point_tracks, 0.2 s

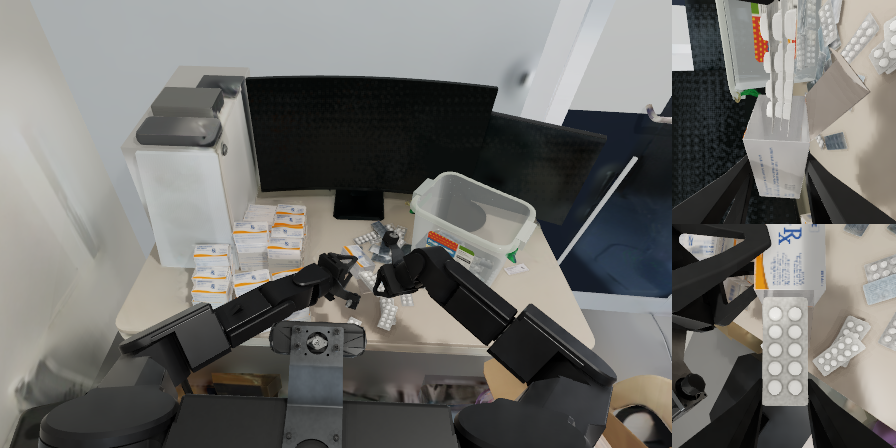R 108 153 966, -47 46 76, 83 -6 55, 33. L 38 103 1029, 70 -26 66, -19 83 53, 40. Camera 945, 1 -73 -69
0: (414.0, 270.4, 0.875)
1: (373.7, 291.5, 0.952)
2: (391.3, 288.1, 0.981)
10: (315.8, 283.0, 0.950)
11: (348.8, 274.8, 1.045)
12: (353.9, 256.2, 1.014)

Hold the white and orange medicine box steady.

0: (414.4, 269.9, 0.877)
1: (375.4, 290.4, 0.956)
2: (391.3, 287.3, 0.981)
10: (315.8, 283.0, 0.950)
11: (349.0, 274.4, 1.044)
12: (353.7, 256.7, 1.014)
